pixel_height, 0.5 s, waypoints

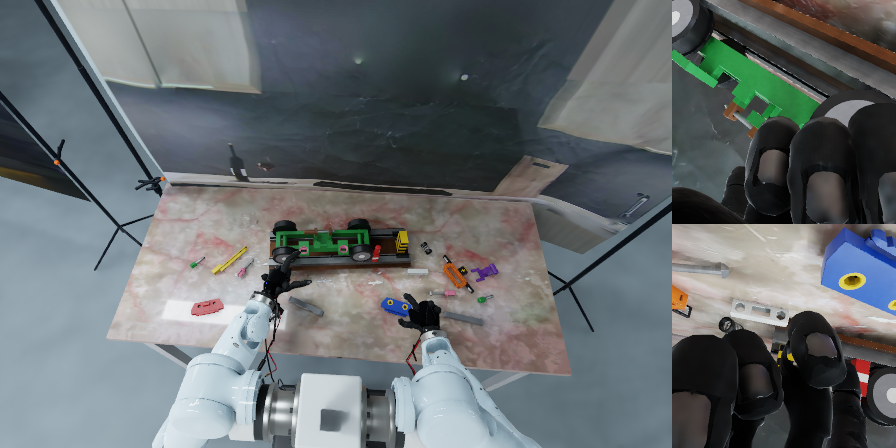R 243 1209 428, -43 83 35, -33 21 -92, 63, tips -53 -102 199, -25 -180 198, -7 -127 124, 12 -123 117, 18 -112 91. L -120 1138 530, 91 27 31, -32 0 95, 90, tips -60 91 212, -34 203 211, 4 121 123, 13 120 110, 28 119 94. Camera 1274, 0 84 54, 100 0 0

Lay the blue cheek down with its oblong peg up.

R409312054500499497501
